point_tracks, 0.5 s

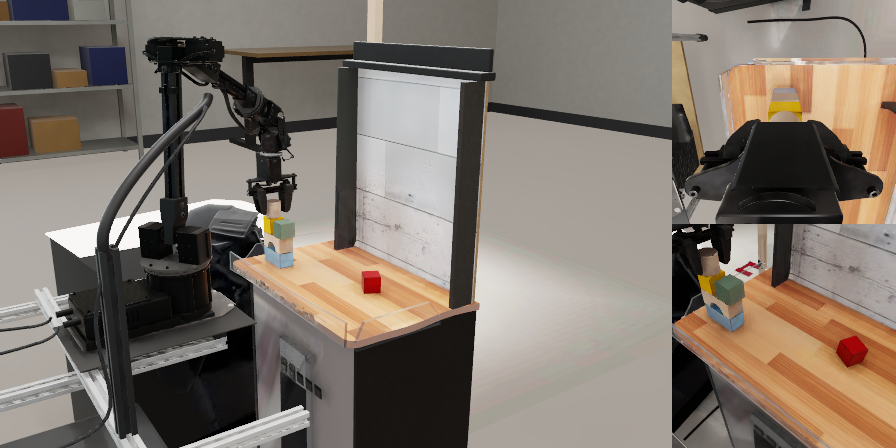R -116 -33 1241, 0 96 29, 84 -15 52, 40. Camera 445, 0 -95 -30
0: (271.4, 141.4, 1.206)
1: (258.3, 208.2, 1.225)
2: (287.3, 203.7, 1.257)

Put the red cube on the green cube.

0: (276.1, 117.3, 1.185)
1: (259.6, 185.7, 1.203)
2: (294.2, 181.6, 1.236)
